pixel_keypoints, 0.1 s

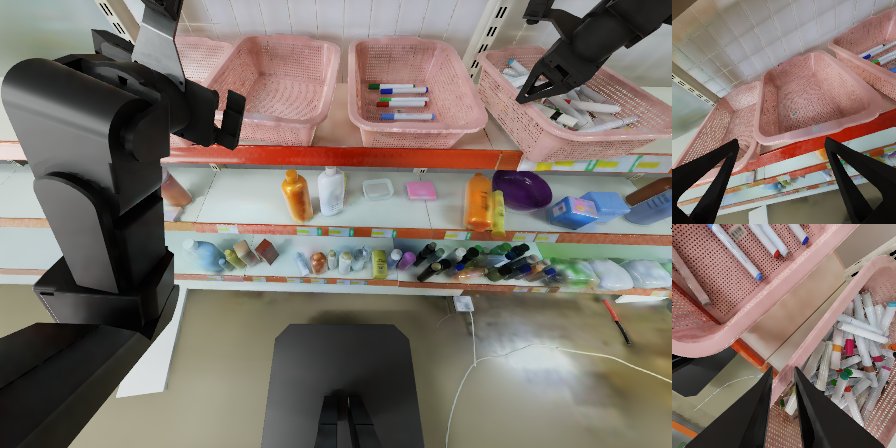R 353 -241 390, -7 14 99, 69 -70 15, 24. L -188 -188 300, 0 -62 78, 91 33 26, 99. Base. Camera 338, 0 -50 -87

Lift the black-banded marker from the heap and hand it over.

R809200494703320491718299496 B500500501
